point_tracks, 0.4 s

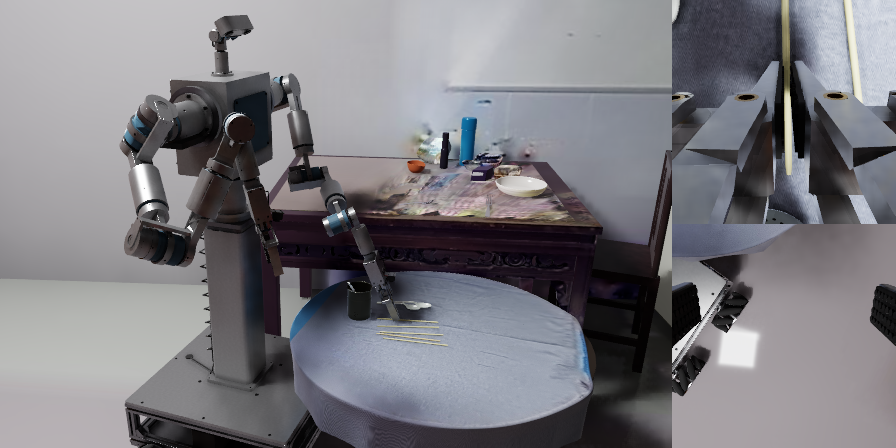R -145 111 1474, 22 93 29, 26 23 -94, 93. L 188 291 1948, 38 88 27, -14 35 -93, 3. Camera 960, 0 -94 -34
0: (263.2, 223.6, 1.438)
1: (272.0, 262.9, 1.527)
2: (280.1, 277.1, 1.421)
10: (381.4, 283.1, 1.915)
11: (394.6, 317.1, 1.937)
12: (395.0, 313.5, 1.959)

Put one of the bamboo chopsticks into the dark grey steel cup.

0: (263.3, 223.5, 1.438)
1: (272.1, 262.8, 1.527)
2: (280.2, 277.0, 1.421)
10: (382.5, 271.9, 1.903)
11: (394.2, 306.5, 1.928)
12: (394.3, 303.7, 1.946)
